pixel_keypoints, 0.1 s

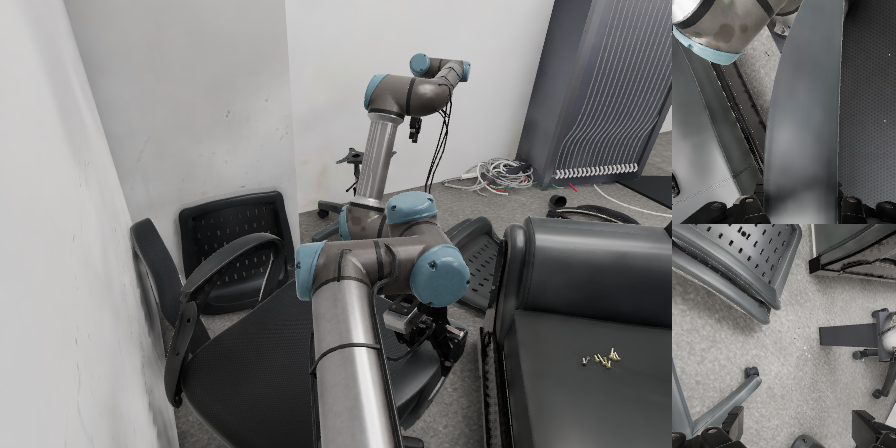R 310 -333 1833, -16 98 7, -28 2 -96, 88. L 171 249 810, 19 89 42, -75 -14 64, 51. Camera 1322, 0 -82 -57

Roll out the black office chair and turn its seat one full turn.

R581333500 L594621508593696494608704527
